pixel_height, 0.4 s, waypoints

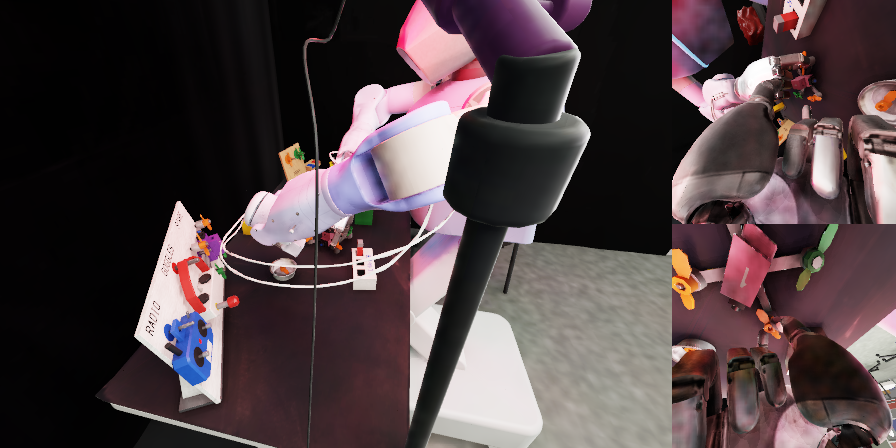R 2 556 730, -13 99 9, 64 1 77, 14, tips -47 -78 196, -45 -99 196, -28 -75 101, -8 -76 93, 11 -84 84. L -74 458 651, 65 65 41, -76 51 40, 51, tips -53 65 197, -52 128 197, -28 79 96, -7 80 91, 13 87 82. Camera 597, 0 55 83, 100 0 0

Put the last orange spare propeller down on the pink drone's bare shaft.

R337244035500500500493t500500500m500500500 L309232139500500500499i500500500
